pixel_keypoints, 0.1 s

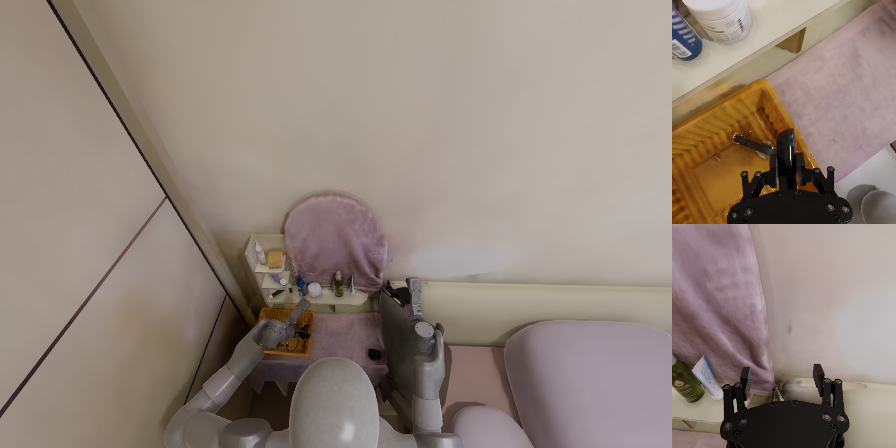R 255 242 1101, -12 -51 85, 99 -10 8, 71. L -148 474 1191, 30 31 90, 84 36 -40, 22. Camera 1288, -3 -71 -71

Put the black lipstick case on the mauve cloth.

L466657491482662488478657483
